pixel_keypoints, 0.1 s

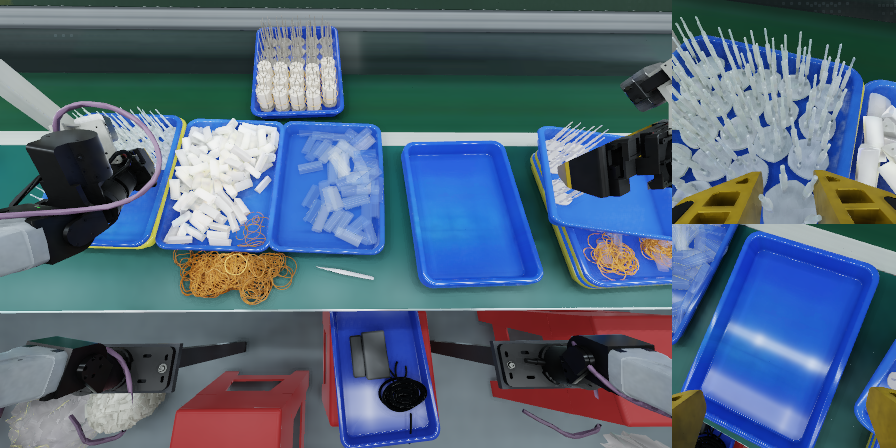R 347 -86 377, -34 -10 93, 89 -35 29, 83. L -406 -128 541, -30 -57 77, 94 -30 15, 27. Camera 576, 1 -37 -93

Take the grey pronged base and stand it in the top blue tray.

R879387504725423503770393501 L274445494306399494284406496
